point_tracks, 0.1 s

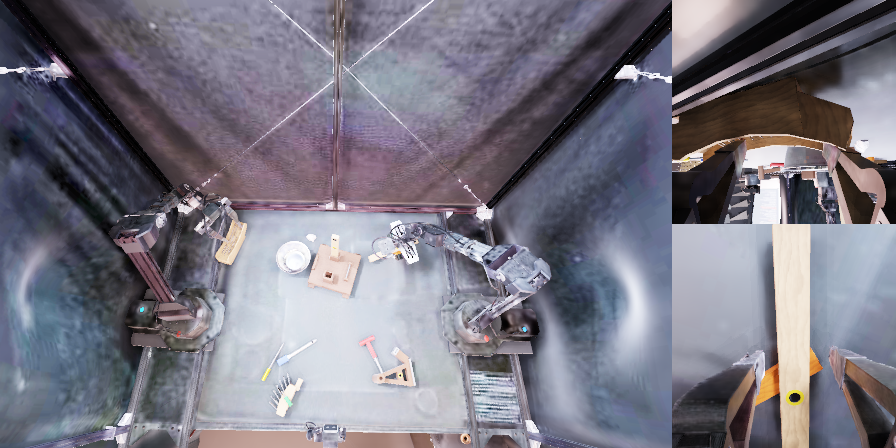R 203 94 1188, -34 36 87, -38 -90 22, 45. L -378 33 1180, 62 66 41, 57 -75 33, 63. Camera 1142, 1 -42 -91
0: (408.9, 239.2, 1.084)
1: (395.0, 257.7, 1.181)
2: (387.6, 241.7, 1.195)
10: (206.6, 210.6, 1.130)
11: (240.2, 224.4, 1.194)
12: (224.7, 241.7, 1.166)

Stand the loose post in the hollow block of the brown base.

0: (408.9, 239.9, 1.086)
1: (395.2, 258.4, 1.182)
2: (387.8, 242.6, 1.197)
10: (210.7, 213.3, 1.137)
11: (243.6, 227.7, 1.200)
12: (227.6, 244.6, 1.171)
